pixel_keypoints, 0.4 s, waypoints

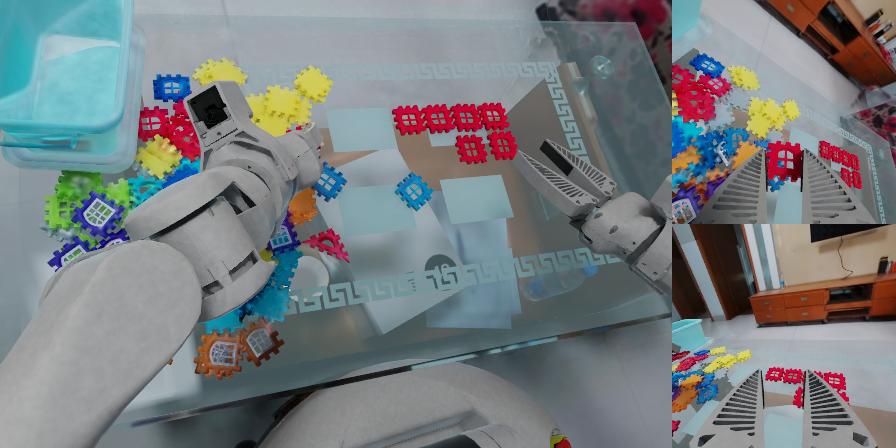R 284 -96 706, -58 -66 48, 80 -33 51, 55. L -55 -106 643, 11 -35 93, 88 -41 -26, 45. Camera 697, 25 -32 -91

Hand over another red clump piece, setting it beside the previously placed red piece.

R804563448717481393744439408 L478464441544396414508436446
